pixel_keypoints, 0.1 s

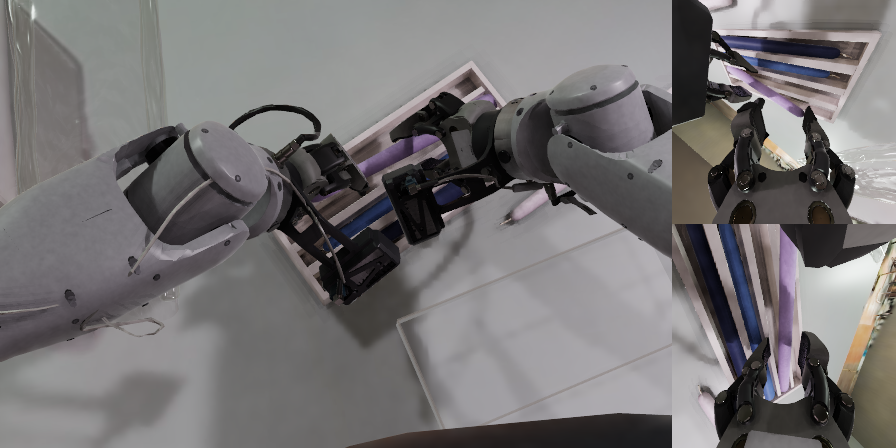R 80 -80 1045, -60 -1 80, -39 -87 -30, 39. L -8 -37 990, 42 -6 91, -70 61 37, 49. Camera 1040, 0 -26 -96

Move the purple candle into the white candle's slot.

R661379502589431503566349502 L437445496474468495519407496
